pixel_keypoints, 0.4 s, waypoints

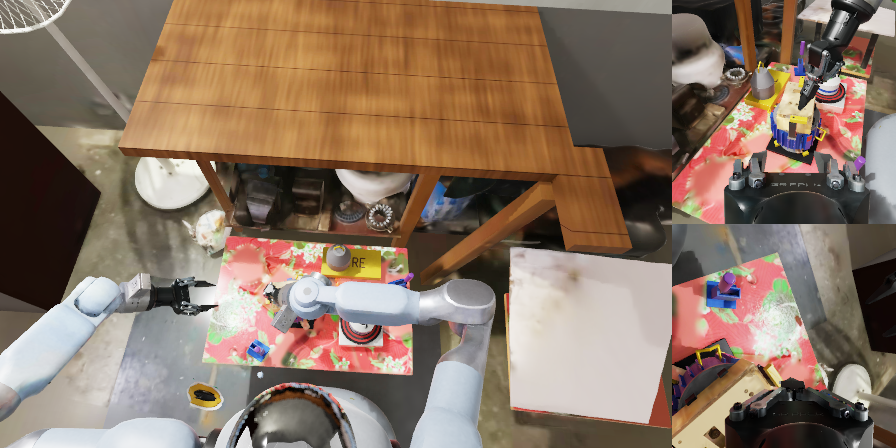R -210 212 1165, -51 12 85, -71 -62 -33, 0. L -345 203 1111, 69 11 71, 29 86 -42, 60. Camera 1362, 2 -45 -89

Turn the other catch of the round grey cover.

R441617522428618519422613519 L338608500381625502377589498
